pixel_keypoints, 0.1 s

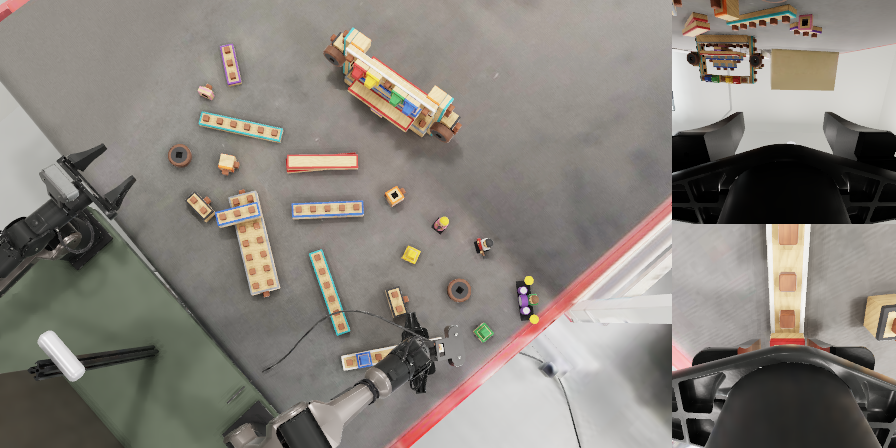R 182 273 1440, 15 12 98, -18 -97 15, 44. L -448 -119 1357, 72 -66 23, -69 -71 14, 86. Camera 1498, 0 -14 -99

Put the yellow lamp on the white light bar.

R584693476591712478584662478
